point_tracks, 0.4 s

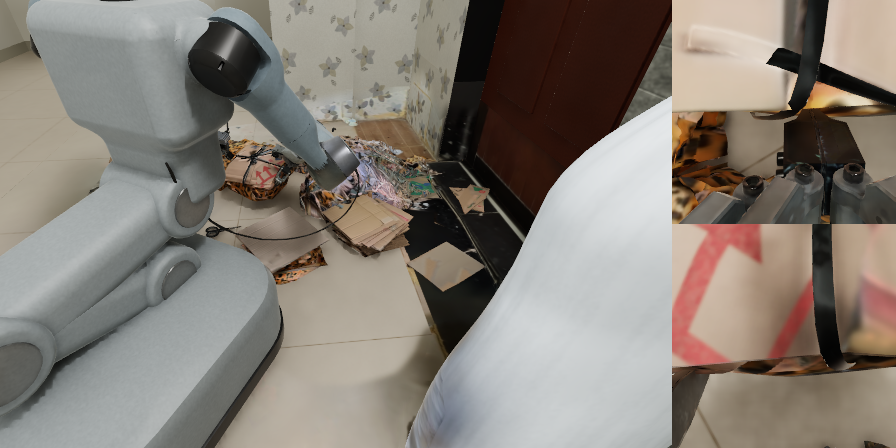R -216 -181 1428, -45 39 80, 38 -73 57, 96. L -415 -255 1500, 52 63 58, -39 78 -49, 0. Camera 869, 0 -79 -61
0: (291.7, 162.0, 1.332)
1: (273.9, 188.0, 1.395)
2: (287.7, 168.5, 1.461)
10: (214.7, 140.1, 1.431)
11: (234.2, 163.9, 1.495)
12: (236.8, 160.5, 1.505)

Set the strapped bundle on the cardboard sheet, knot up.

0: (290.9, 150.2, 1.269)
1: (271.6, 176.8, 1.335)
2: (286.6, 157.0, 1.398)
10: (215.7, 127.2, 1.370)
11: (236.1, 152.6, 1.433)
12: (238.9, 149.2, 1.442)
